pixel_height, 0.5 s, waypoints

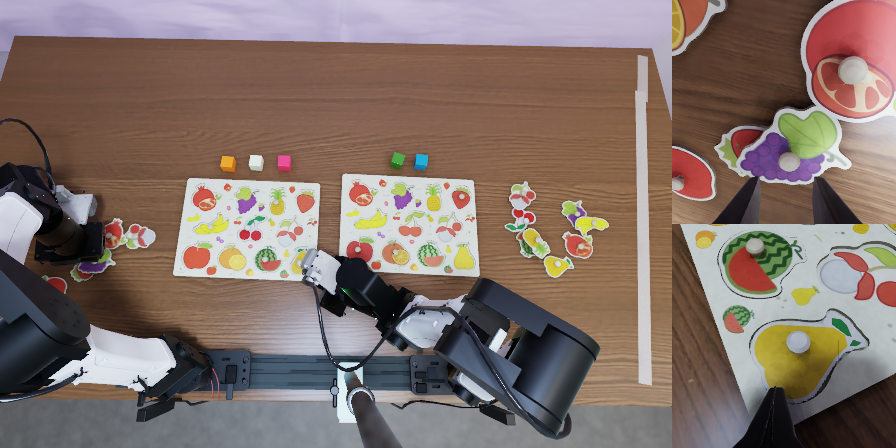R -37 776 125, -70 61 37, 46 -2 89, 0. L -478 747 157, -20 97 -11, 96 22 15, 28. Camera 795, 1 96 29, 100 -1 0

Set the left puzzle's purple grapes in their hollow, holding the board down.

R318280003495500493500 L093258026498503498501
